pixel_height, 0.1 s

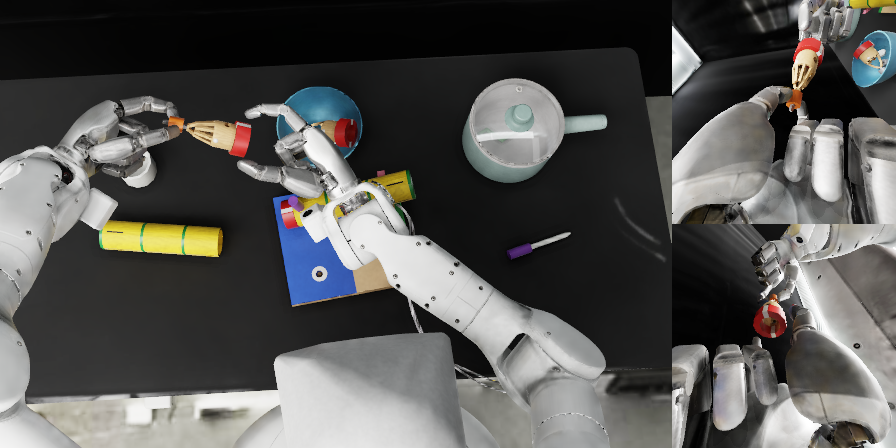R -126 1024 400, -99 -12 9, -7 -14 -99, 68, tips -65 -52 201, -62 -132 200, -30 -76 98, -10 -80 92, 9 -86 81. L -225 983 413, 99 11 11, -16 63 76, 14, tips -42 85 189, -43 109 191, -25 80 96, -5 82 91, 13 87 82. Camera 1283, 0 96 26, 100 0 0

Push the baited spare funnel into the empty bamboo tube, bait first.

R248143259500500500502t500500500i500501500m500500500 L176125300500500500494t500500500i500500500m500500500
